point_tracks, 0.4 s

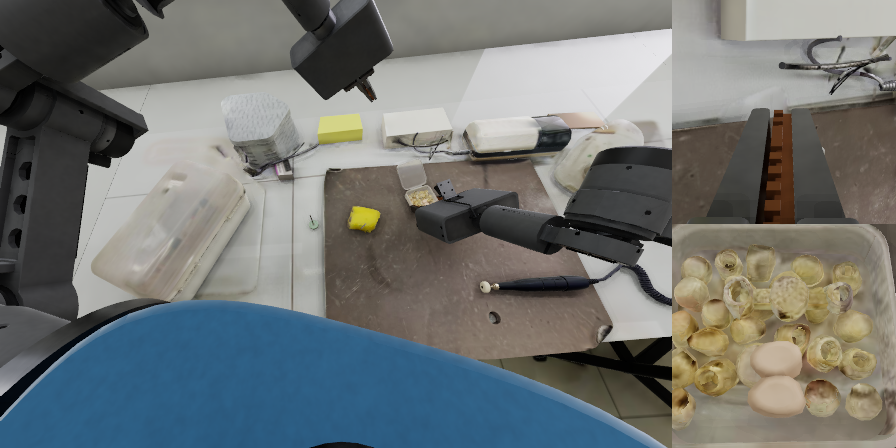R 205 -43 507, -18 -23 96, 94 -33 10, 58. L 68 -255 447, 55 16 82, 81 -31 -49, 0. Base. Head 15 66. Camera 486, -6 -41 -91
0: (468.4, 214.4, 0.392)
1: (412.5, 210.2, 0.503)
2: (444.0, 198.7, 0.511)
10: (336.7, 44.5, 0.349)
11: (375.2, 90.8, 0.442)
12: (366.1, 96.8, 0.452)
base: (0.000, 0.000, 0.000)
head: (0.255, 1.150)

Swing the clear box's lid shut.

0: (468.4, 214.5, 0.392)
1: (413.7, 209.9, 0.503)
2: (443.0, 199.2, 0.511)
10: (377.8, 89.7, 0.388)
11: (409.4, 125.6, 0.473)
12: (401.0, 132.1, 0.482)
base: (0.000, 0.000, -0.001)
head: (0.254, 1.150)
